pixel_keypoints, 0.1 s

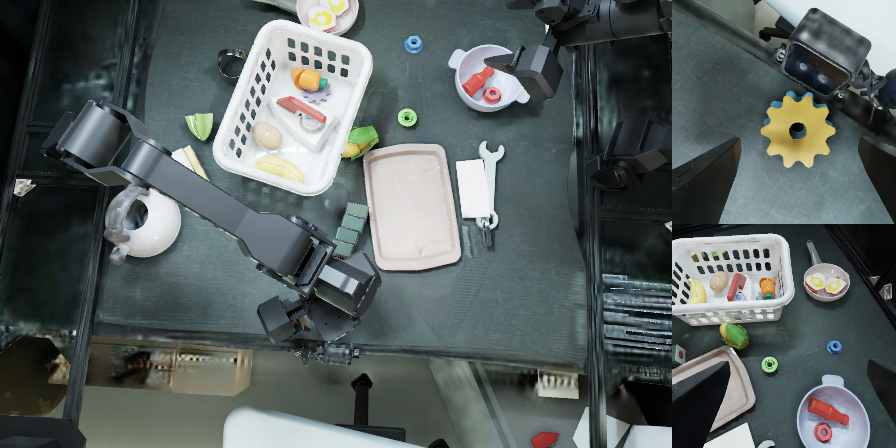R 222 -253 683, -65 -12 75, 38 -91 18, 86. L -12 146 838, 19 54 82, -88 47 -10, 73. Camera 896, 0 -20 -98

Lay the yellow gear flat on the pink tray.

R760192500654266500679166500 L478589513470656511517618511
